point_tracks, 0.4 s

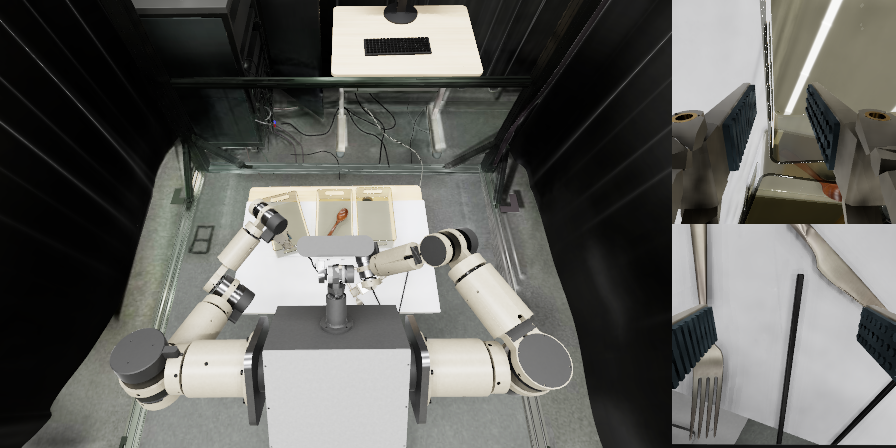R 119 226 1299, 6 18 98, 85 -52 4, 76. L -179 71 1337, 20 39 90, -29 -85 43, 31. Camera 1303, -1 -48 -87
0: (368.6, 283.5, 1.181)
1: (356.7, 290.5, 1.297)
2: (378.2, 277.0, 1.301)
10: (279.2, 230.7, 1.229)
11: (288.4, 236.5, 1.348)
12: (291.5, 248.0, 1.326)

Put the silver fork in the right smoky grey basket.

0: (356.8, 281.7, 1.194)
1: (339.1, 288.4, 1.300)
2: (360.9, 276.7, 1.321)
10: (279.2, 230.7, 1.229)
11: (288.3, 236.3, 1.348)
12: (291.5, 248.1, 1.326)
